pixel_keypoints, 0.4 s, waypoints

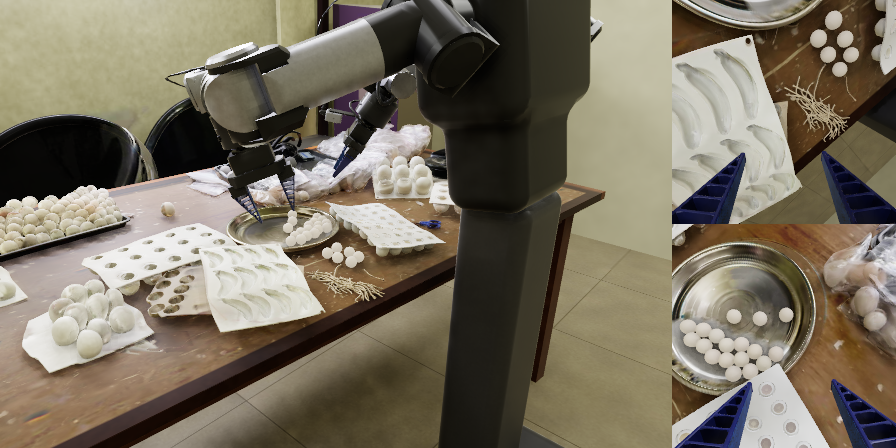R -2 -145 1390, -60 73 33, 3 -39 92, 70. L -124 -24 1068, 34 85 40, 93 -36 -4, 69. Camera 543, 0 -92 -38

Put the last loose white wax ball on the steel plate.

done
